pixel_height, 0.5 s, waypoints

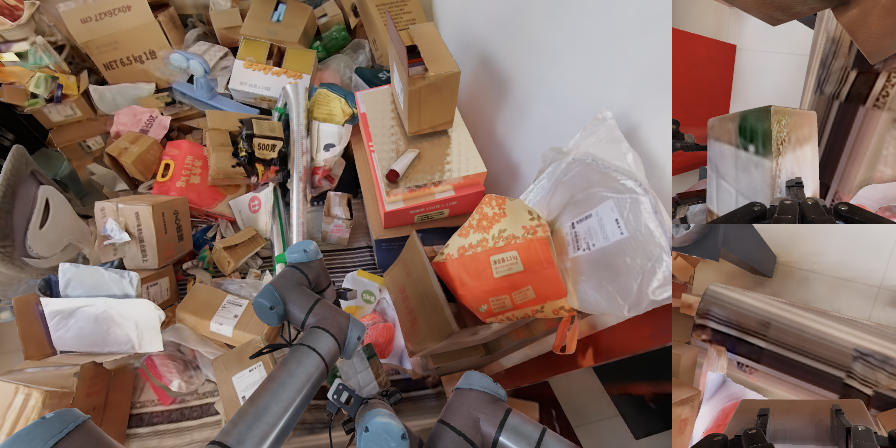R 83 864 70, 4 97 25, -88 15 -45, 50. L 25 868 182, 32 78 -53, -32 62 72, 0. Camera 1115, 0 83 56, 100 0 0

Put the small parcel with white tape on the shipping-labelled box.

R356392397491469504499 L315347384490469502501
